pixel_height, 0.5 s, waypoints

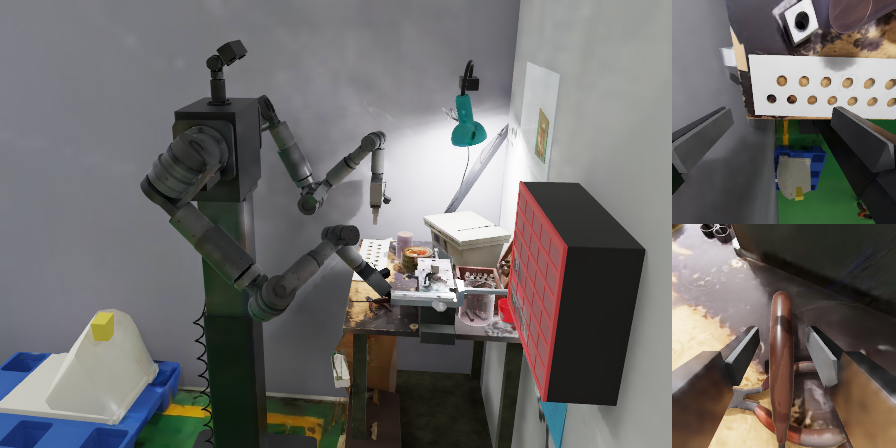R 164 839 1655, 60 76 26, 39 1 -92, 39. L 150 751 2132, -1 100 1, -11 1 -99, 80. Camera 871, 0 34 94, 100 0 0

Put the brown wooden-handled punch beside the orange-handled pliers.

R390297027499501500499 L376217120500500500500
